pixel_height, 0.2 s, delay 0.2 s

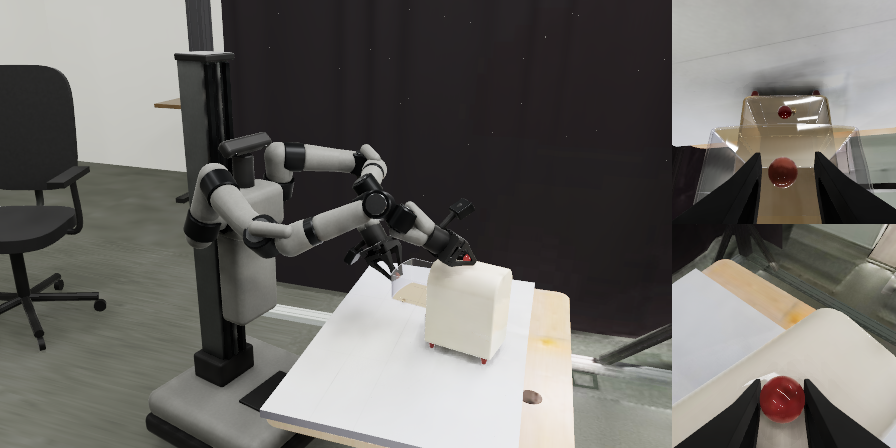R 303 537 1242, 79 55 27, 32 0 -95, 27. L 148 622 1343, 48 82 -32, 55 1 84, 33. Base. Camera 764, 0 34 94, 100 0 0

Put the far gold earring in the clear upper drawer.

R468258228500500500494 L388272143500501501501 B500500500
